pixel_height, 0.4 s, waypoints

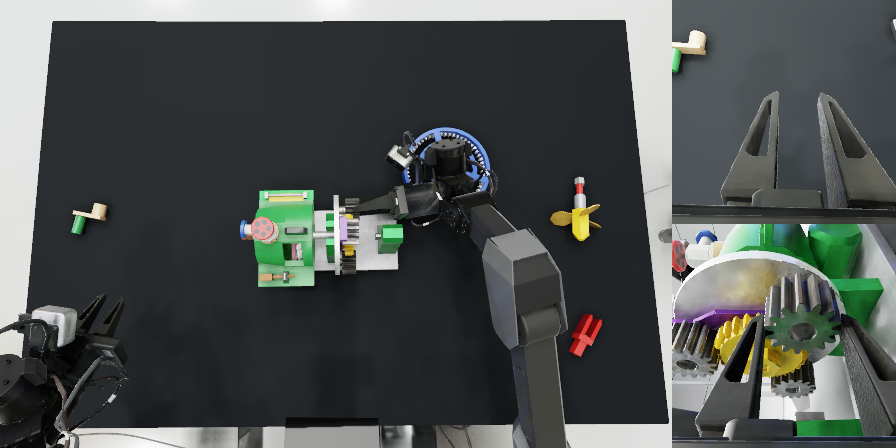R 37 783 132, -99 1 -17, 0 100 6, 42. L -337 663 -28, 12 61 78, 99 0 -15, 21. Camera 853, 0 99 14, 100 0 0

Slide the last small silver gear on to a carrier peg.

R354211068499499500458 L109304191500500500500
